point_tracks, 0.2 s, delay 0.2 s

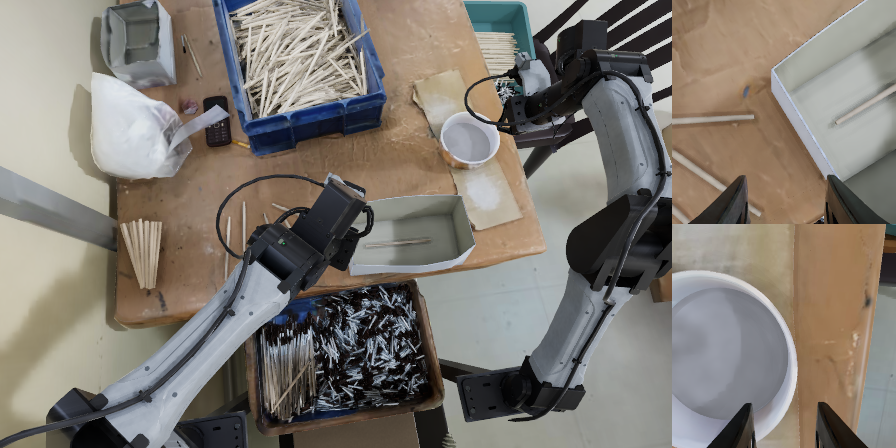R 356 -207 751, -16 2 99, 96 -22 16, 31. L -2 16 656, 21 -11 97, 91 40 -14, 40. Camera 760, 0 -29 -96
0: (551.7, 103.9, 0.632)
1: (497.4, 125.9, 0.747)
2: (519.5, 121.6, 0.755)
10: (317.8, 244.2, 0.539)
11: (349.8, 239.7, 0.652)
12: (319.9, 226.5, 0.660)

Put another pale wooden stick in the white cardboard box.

0: (567.7, 112.5, 0.593)
1: (511.1, 129.4, 0.710)
2: (536.0, 126.8, 0.714)
10: (300.1, 246.9, 0.527)
11: (324.4, 229.0, 0.644)
12: (290.2, 228.4, 0.644)
